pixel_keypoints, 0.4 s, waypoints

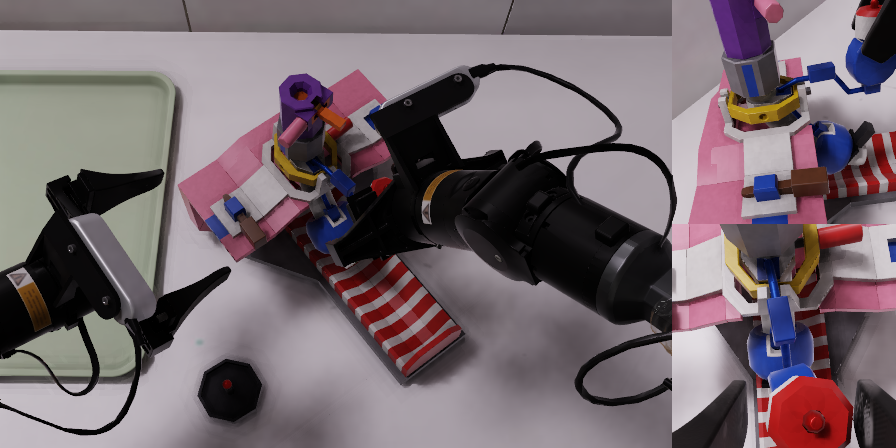R 43 -19 769, -34 -5 94, 84 -47 28, 45. L -129 4 738, 75 -40 52, 57 79 -22, 98. Camera 864, -1 -43 -90

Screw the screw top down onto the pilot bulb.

R643431497526493473567406487 L217601500387596500310425502
